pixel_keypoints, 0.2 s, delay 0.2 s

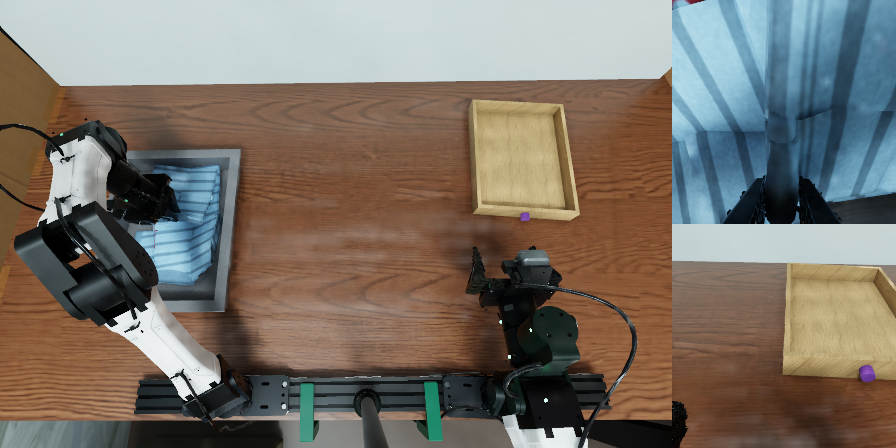R 304 54 665, 6 -82 57, 99 -1 -11, 89. L -346 -18 788, 26 41 88, 12 -91 39, 11. Camera 799, -3 -35 -94

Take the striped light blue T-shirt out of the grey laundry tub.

R681640500 L274416321321444358320460367
